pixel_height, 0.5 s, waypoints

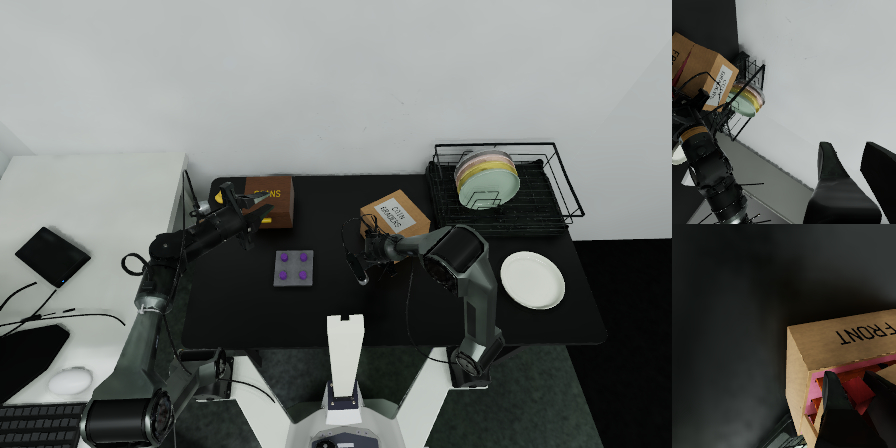R 124 987 486, 17 91 38, -47 -26 84, 18. L -156 654 444, 66 27 70, -17 -85 49, 23. Camera 1078, -1 86 51, 100 1 0

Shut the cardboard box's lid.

R382256084499499498516 L265202424500500500501
